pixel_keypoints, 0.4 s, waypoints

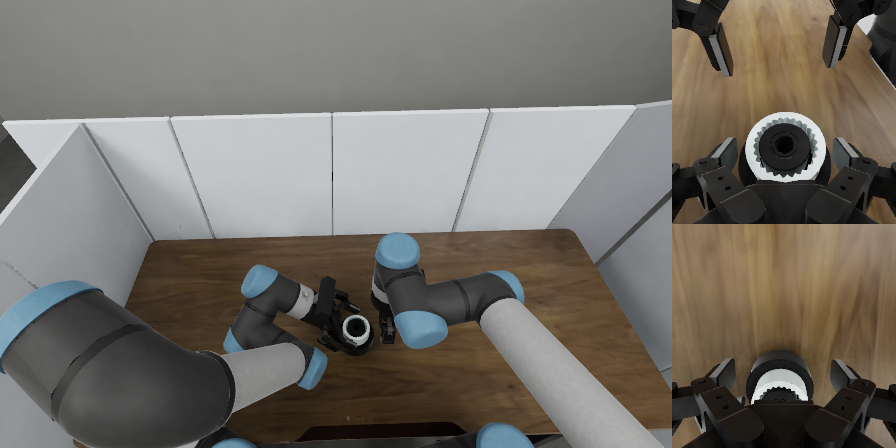R 114 235 856, 1 65 76, 1 76 -65, 85. L 47 261 891, 77 48 42, -12 75 -65, 85. Camera 912, -1 -66 -75

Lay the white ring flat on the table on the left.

R552608500545614503549678497 L481628500518673516519637487
